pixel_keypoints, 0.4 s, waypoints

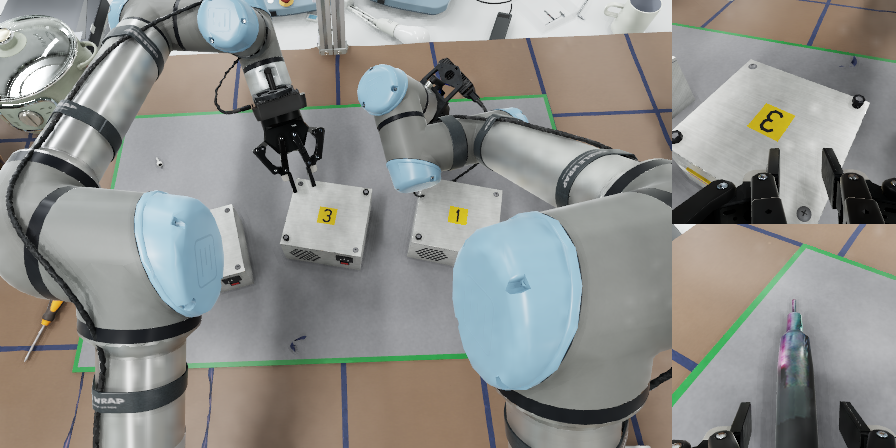R 245 -207 909, 57 -1 82, 54 76 -37, 63. L -62 -76 805, 30 93 22, -94 32 -10, 32. Camera 815, -4 -41 -91

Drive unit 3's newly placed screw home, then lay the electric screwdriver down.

R592339508603335508628378506 L447347506456447505479435505
